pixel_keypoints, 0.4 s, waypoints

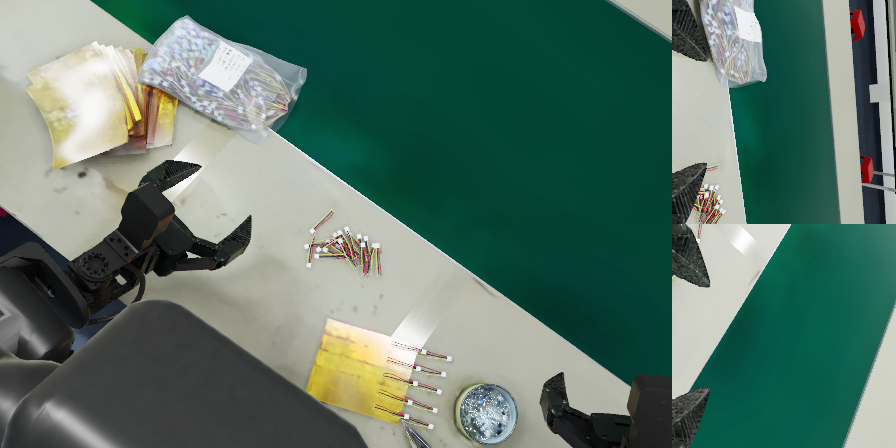R 331 188 981, 10 -43 90, 99 10 -6, 95. L -140 -51 1060, 58 -49 65, 71 69 -12, 95. Camera 1164, 0 -21 -98

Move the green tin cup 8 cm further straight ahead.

R678855565612814563694792575
